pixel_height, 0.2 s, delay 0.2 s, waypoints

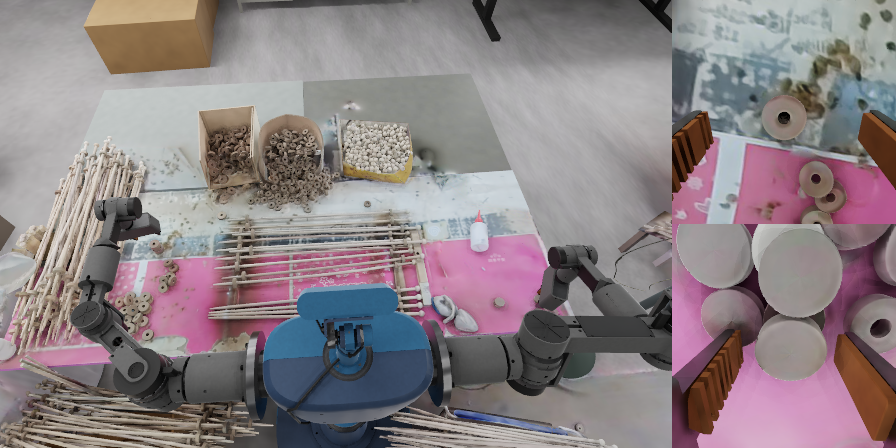R 660 1187 485, 0 100 0, -41 0 -91, 42. L -660 1108 688, -8 95 31, 96 -1 27, 68. Camera 1212, -1 84 55, 100 1 0

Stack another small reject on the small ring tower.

R540297029500500500479 L147235104500500500500
